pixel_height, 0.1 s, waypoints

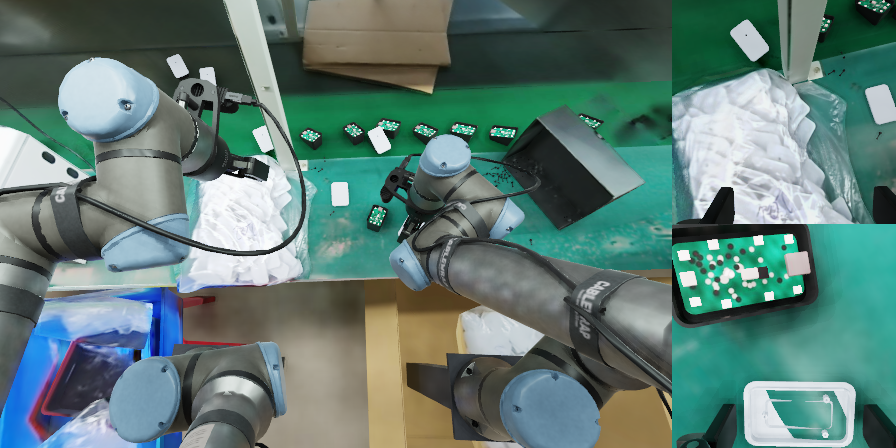R 174 756 295, 0 100 -1, 53 1 85, 82. L -196 510 312, 7 94 34, 98 0 -20, 88. Camera 765, -2 93 37, 100 2 0

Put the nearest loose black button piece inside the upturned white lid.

R412227009500500500499 L238173255500500500499
